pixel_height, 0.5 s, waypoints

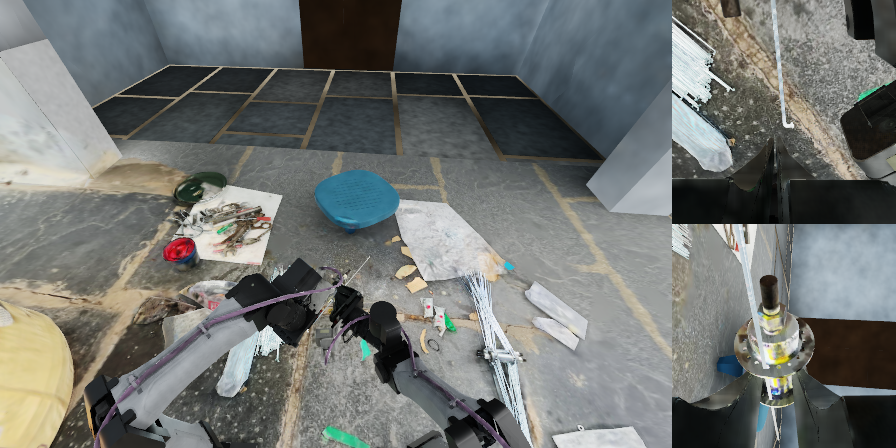R -5 655 395, -76 11 64, -6 -99 10, 22. L -95 662 267, 24 95 22, 74 -3 -67, 2. Camera 876, 0 71 70, 100 0 0

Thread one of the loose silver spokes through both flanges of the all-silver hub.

R339288219501512499478 L300334211502501502501
